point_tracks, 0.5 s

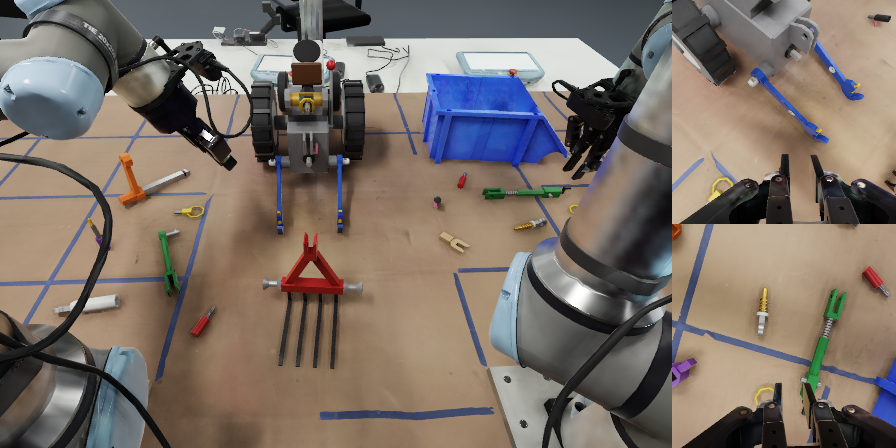R 470 -106 767, -14 67 73, -35 -72 60, 22. L -189 -110 664, 37 45 81, 71 43 -56, 21. Camera 562, 1 -71 -70
0: (614.3, 116.9, 0.680)
1: (582.2, 176.9, 0.755)
2: (566.8, 163.3, 0.780)
10: (175.2, 112.0, 0.567)
11: (231.7, 163.9, 0.653)
12: (218.7, 155.9, 0.676)

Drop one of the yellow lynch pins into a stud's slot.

0: (637.8, 125.8, 0.715)
1: (616.1, 183.0, 0.787)
2: (596.6, 172.3, 0.812)
10: (85.5, 100.6, 0.530)
11: (164.3, 155.0, 0.605)
12: (161.0, 142.4, 0.631)
